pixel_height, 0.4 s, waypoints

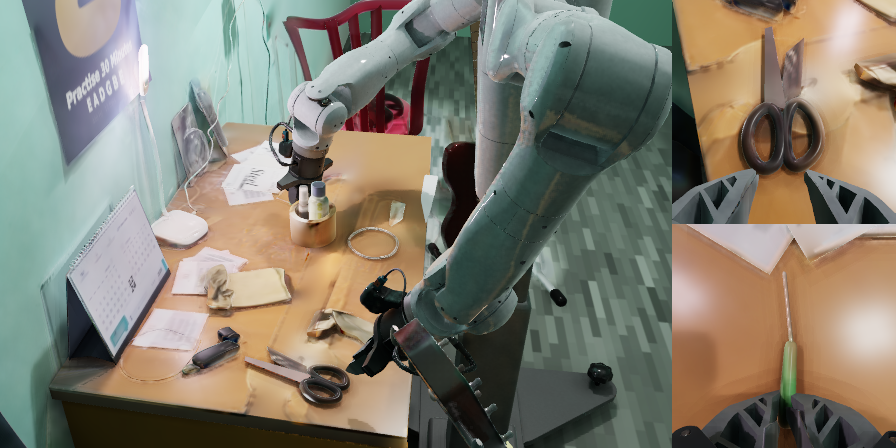R -77 818 1327, -18 97 17, 70 1 71, 8. L 32 747 774, -53 79 31, 52 0 86, 26. Camera 831, 0 55 84, 100 0 0

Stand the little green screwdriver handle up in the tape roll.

R305175094465534521492 L358362084500500500499
